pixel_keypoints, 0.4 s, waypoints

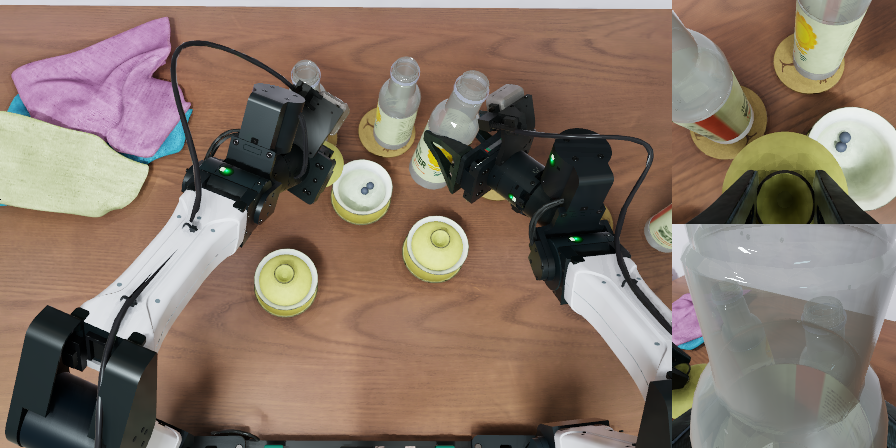R 145 -122 784, -64 -61 47, 77 -51 39, 61. L -26 -99 842, 38 -27 89, 82 54 -18, 27. Camera 913, 2 -34 -94

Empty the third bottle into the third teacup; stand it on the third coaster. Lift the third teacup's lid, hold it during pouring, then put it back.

R711446556621387557657347542 L460438505506421507485402504
